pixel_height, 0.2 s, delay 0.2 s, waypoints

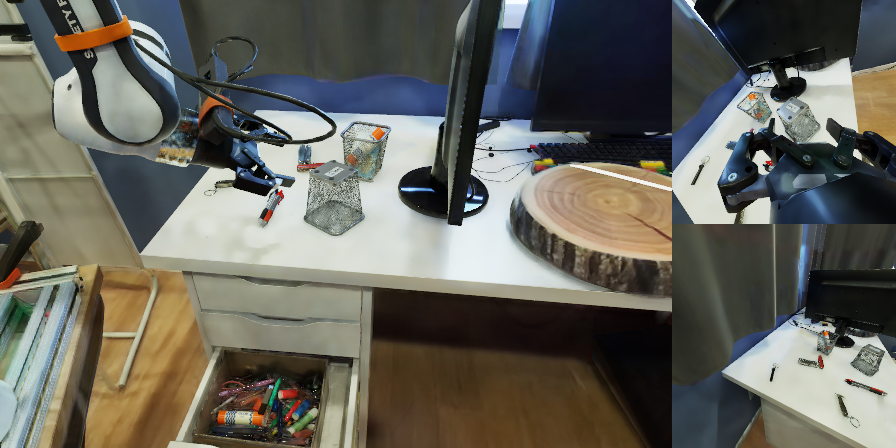R -85 338 672, 82 43 38, 20 40 -89, 88. Camera 489, -1 57 82, 100 1 0

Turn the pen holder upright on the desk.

R302172137481442448500
